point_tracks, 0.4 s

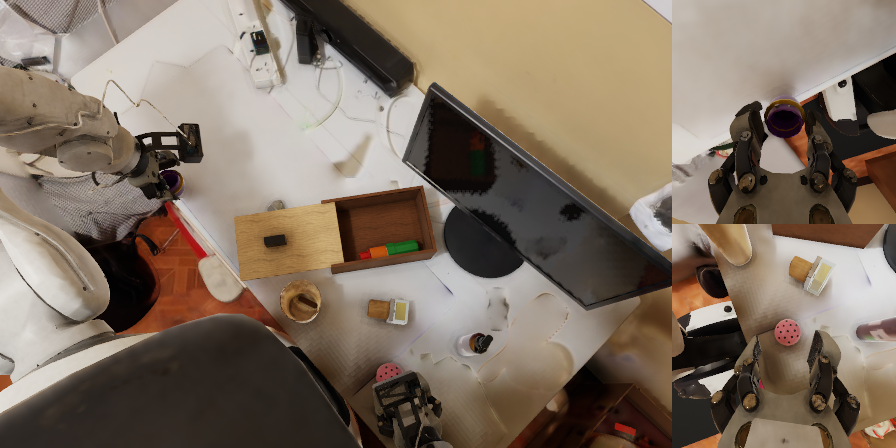R 105 287 923, -26 -45 85, 94 -33 11, 70. L -327 -82 1036, 25 23 94, 23 93 -28, 55. Camera 1041, 0 -27 -96
0: (423.2, 443.0, 0.821)
1: (371.8, 397.1, 0.918)
2: (419.4, 378.5, 0.928)
10: (132.4, 161.7, 0.923)
11: (172.3, 199.8, 1.026)
12: (167.0, 165.0, 1.047)

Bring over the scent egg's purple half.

0: (421.6, 437.2, 0.820)
1: (368.3, 388.2, 0.911)
2: (417.0, 369.7, 0.923)
10: (136.9, 157.1, 0.901)
11: (176.1, 187.8, 1.008)
12: (173.6, 171.9, 1.019)
